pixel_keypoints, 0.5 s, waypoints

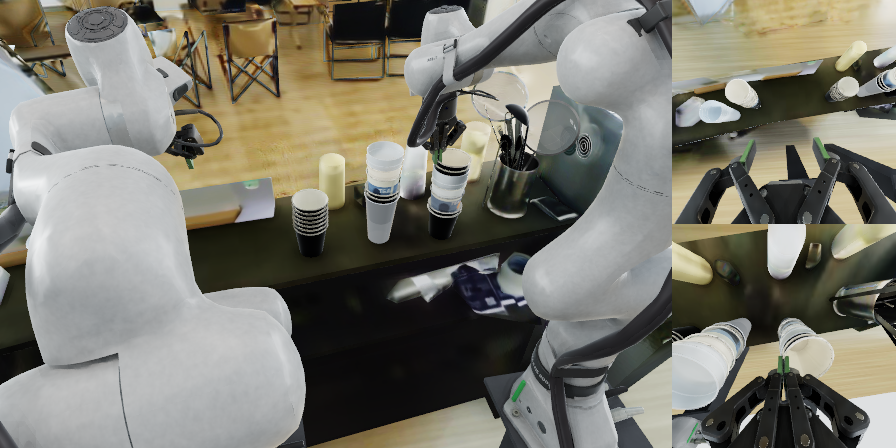R 242 -161 1226, 8 77 64, 98 -18 9, 5. L -305 -102 905, -9 38 92, 99 -10 14, 91. Camera 1209, 1 -78 -63

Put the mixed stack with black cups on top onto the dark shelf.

R602333500590402499609398501
